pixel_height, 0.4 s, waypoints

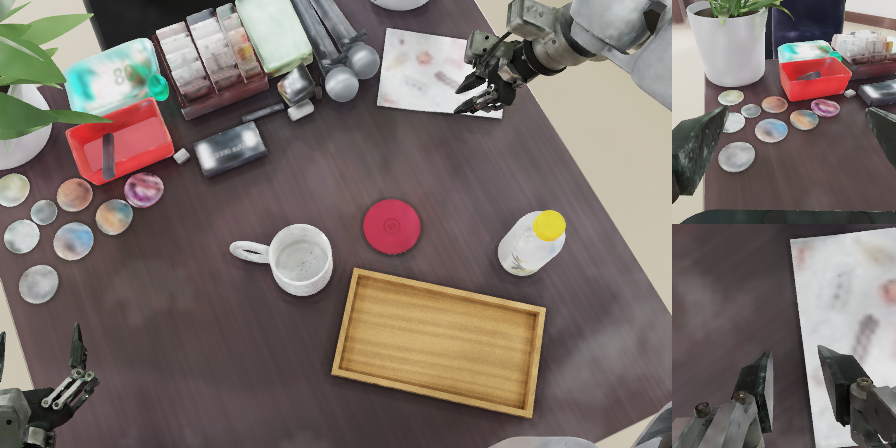R 193 960 497, -46 89 6, 12 -1 99, 33. L -359 834 122, -12 28 95, 99 -2 13, 88. Camera 1024, 0 96 29, 100 0 0

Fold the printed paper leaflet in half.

R444103025499498498499
